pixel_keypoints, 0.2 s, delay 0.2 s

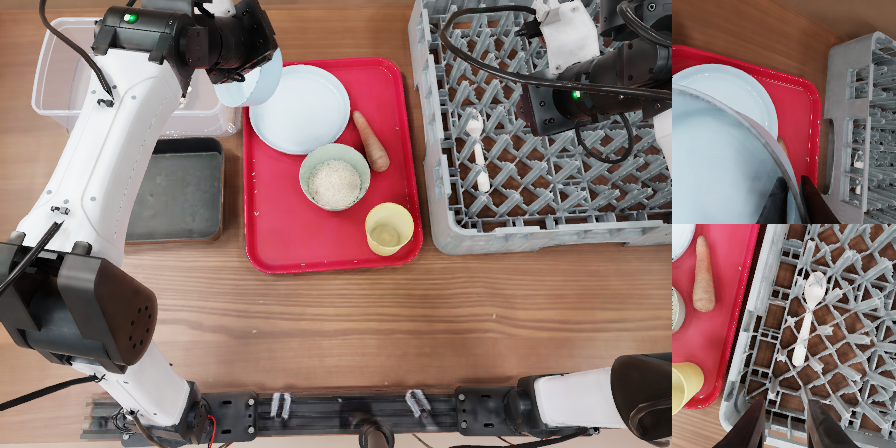R 238 -143 568, -12 -10 99, 95 -28 9, 20. L -93 -247 643, 41 -31 86, 82 -28 -49, 6. Camera 783, 0 -30 -95

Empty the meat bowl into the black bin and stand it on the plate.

R761298501678333500711318501 L446209526483219540470225528
